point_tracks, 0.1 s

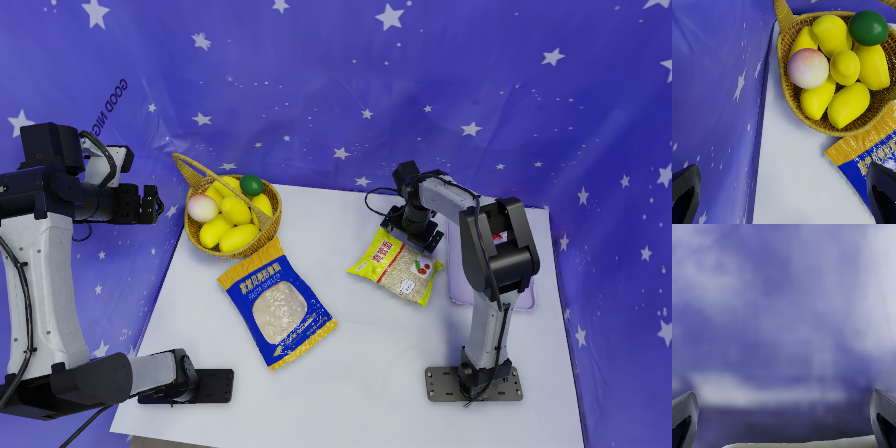R 189 43 989, 1 50 87, 83 48 -29, 98. L -380 -32 702, 0 2 100, 100 1 0, 98. Camera 900, -2 -50 -87
0: (416.0, 216.8, 0.885)
1: (388.7, 229.4, 1.006)
2: (428.5, 251.8, 0.972)
10: (89.9, 201.7, 0.582)
11: (163.6, 206.8, 0.702)
12: (99.8, 206.4, 0.702)

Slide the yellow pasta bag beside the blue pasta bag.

0: (410.5, 228.5, 0.870)
1: (383.2, 241.4, 0.990)
2: (424.8, 262.3, 0.956)
